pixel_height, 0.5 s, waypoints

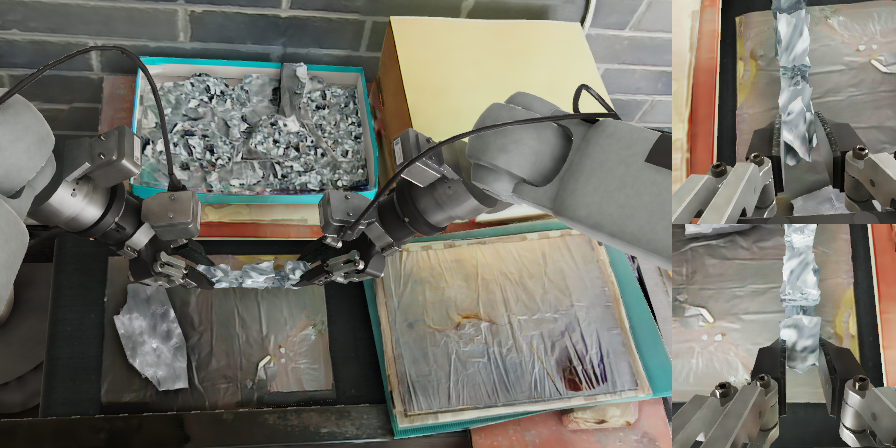R 85 810 429, -58 81 -6, -10 0 100, 21. L -20 812 420, 59 81 5, 9 0 -100, 20. Camera 866, 13 84 52, 99 -15 0

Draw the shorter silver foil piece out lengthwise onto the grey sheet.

R299284029500500498479 L203285029500498502480
